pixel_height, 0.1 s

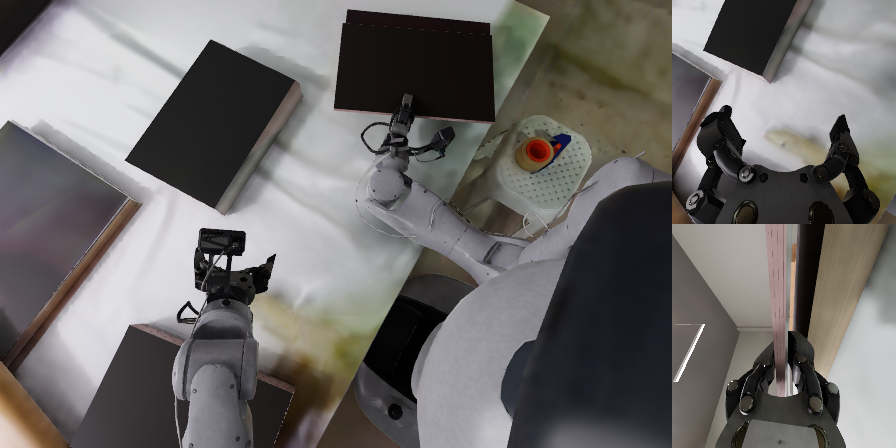R 173 789 491, 28 1 96, 0 100 -1, 9. L -185 684 97, -12 67 73, 98 20 -2, 121. Camera 877, 0 97 22, 100 0 0

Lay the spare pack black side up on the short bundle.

R408099084498502500491 L238254193500500500501
